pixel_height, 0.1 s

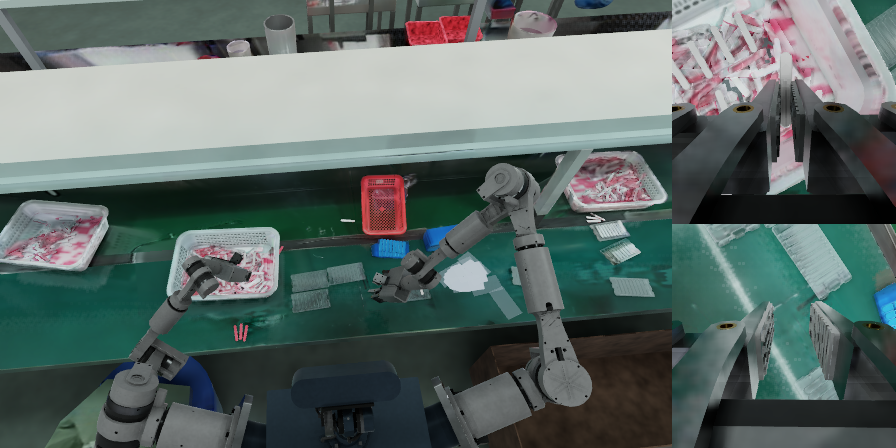R 106 1171 558, -34 87 36, 43 -20 88, 25. L -305 1173 610, 18 90 39, 91 0 -42, 7. Camera 1295, -1 83 56, 100 1 0

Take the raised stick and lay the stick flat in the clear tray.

R373286133502489499502 L247272133500509500496
